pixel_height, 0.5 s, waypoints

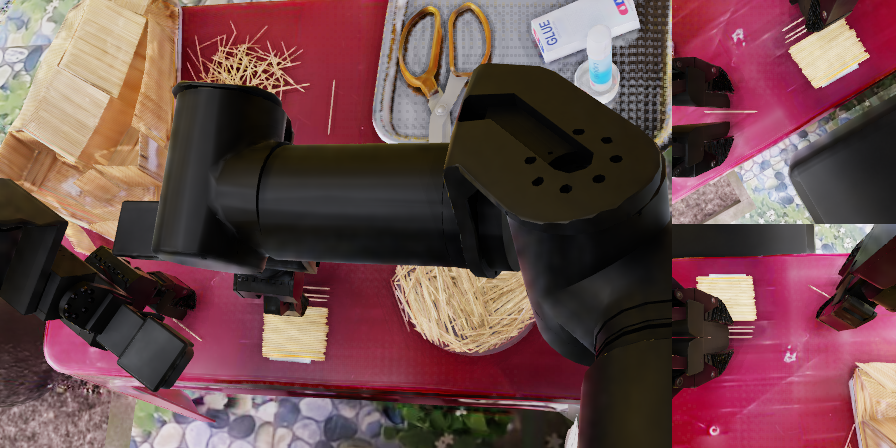R -274 856 200, -15 99 2, 13 0 99, 0. L -419 861 167, 1 100 0, -59 0 -81, 16. Camera 875, -25 93 28, 96 26 0

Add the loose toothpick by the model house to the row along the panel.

R297284019500499500499 L170322015500499500484
